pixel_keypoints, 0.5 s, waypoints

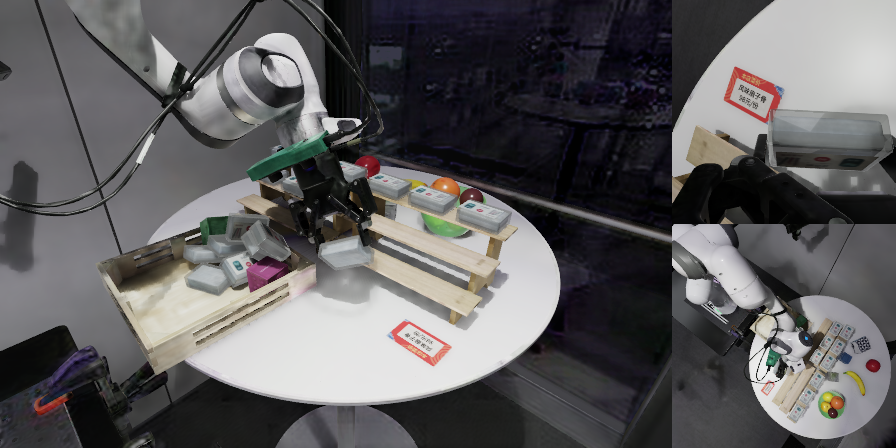R 15 42 617, 32 95 5, -82 25 52, 76. Camera 453, -1 -87 -49

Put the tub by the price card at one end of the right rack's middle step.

R482412483527489596504487572
